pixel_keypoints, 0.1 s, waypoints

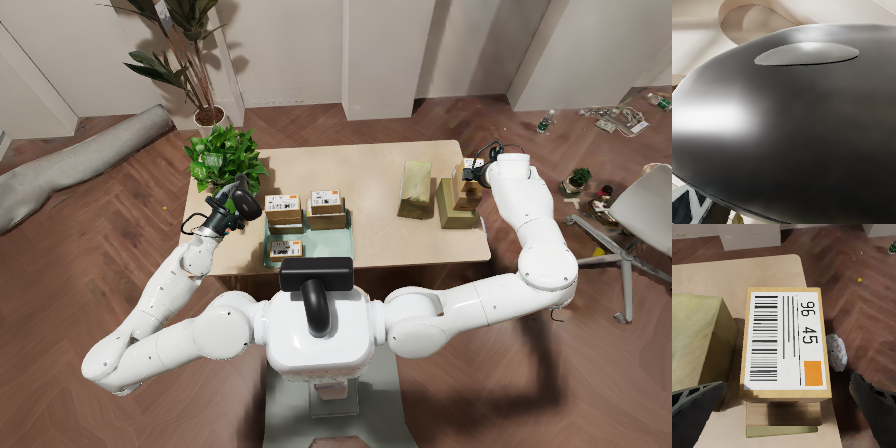R 470 -149 1179, 5 -10 99, 100 6 -5, 81. L -292 -103 1117, 47 -80 37, 51 59 63, 50. Camera 1256, -2 -49 -87

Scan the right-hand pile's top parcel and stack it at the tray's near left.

R653432525623432523657435522 L383497500409454487403446513
